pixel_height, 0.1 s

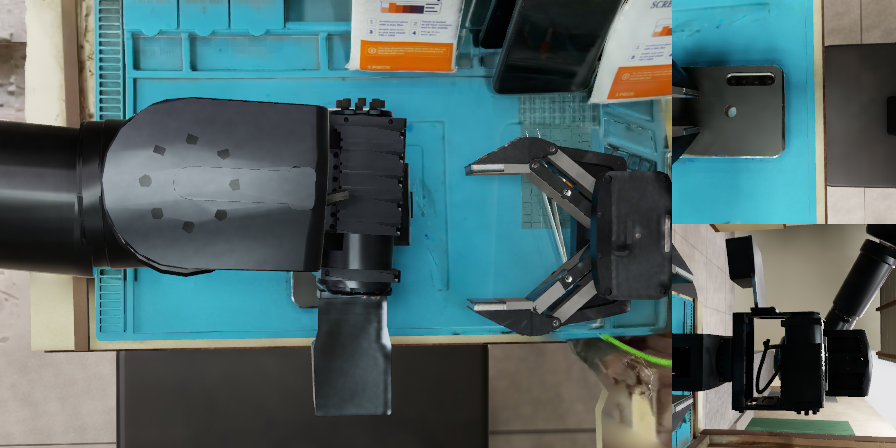R 114 570 -14, -100 0 -2, -2 1 100, 81. L 35 686 7, 0 100 0, -100 0 1, 22. Camera 714, 5 100 -1, 100 -5 0

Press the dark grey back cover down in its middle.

R471237144500500500501 L340206028500500500486
